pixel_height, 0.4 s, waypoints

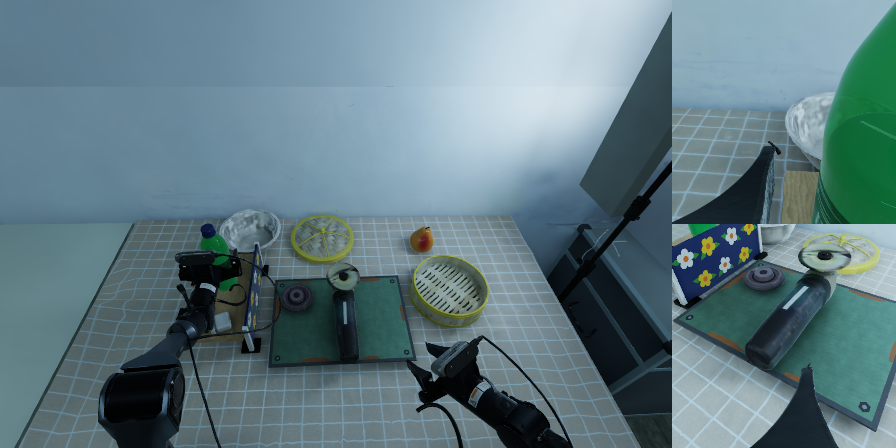R 189 719 325, -54 43 72, 80 0 60, 54. L -310 728 603, -10 21 97, 100 0 10, 98. Camera 925, 1 71 71, 100 -1 0

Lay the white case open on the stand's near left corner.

R422357205500500500501 L215262197489501499501
